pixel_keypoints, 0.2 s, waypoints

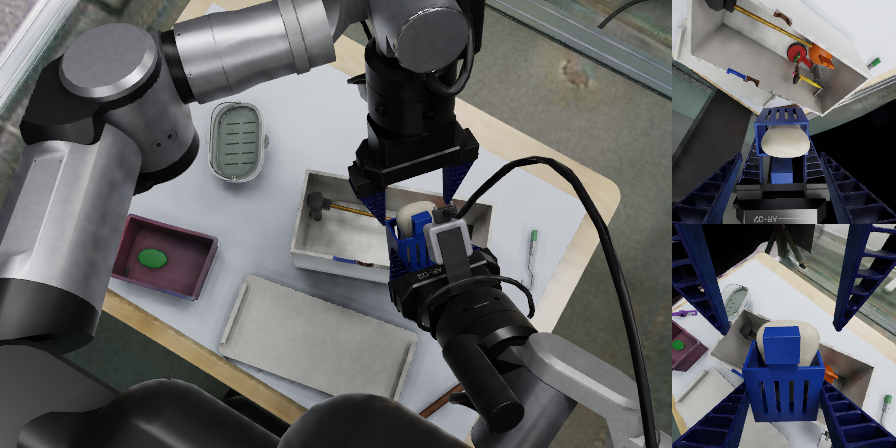R 103 26 892, -30 -53 79, 94 -31 15, 62. L 92 -21 850, 8 59 80, 94 -32 14, 80. Camera 1125, 0 -20 -98

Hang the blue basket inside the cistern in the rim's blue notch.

R624620500567539503597523497 L579383515618465514537505513
